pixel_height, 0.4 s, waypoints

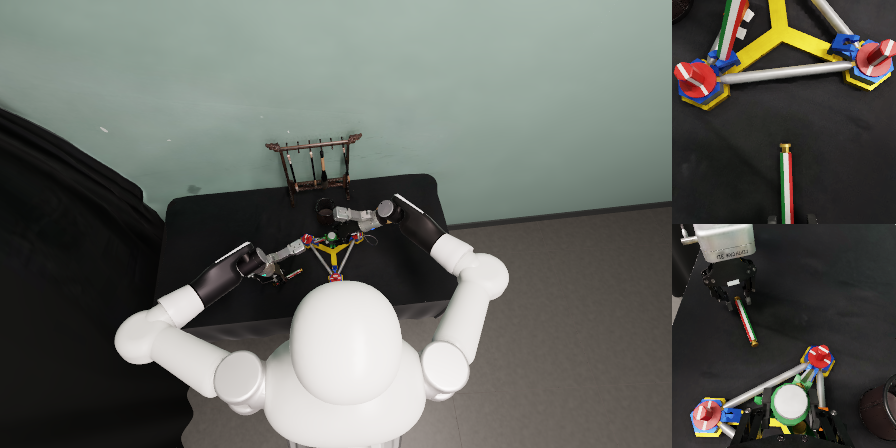R -36 1099 480, -79 61 -8, -10 0 99, 34. L -231 1201 365, 23 97 13, 50 0 -87, 29. Camera 1267, -2 90 44, 100 2 0

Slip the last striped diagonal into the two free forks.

R333237168500500500466 L288277014500500501501
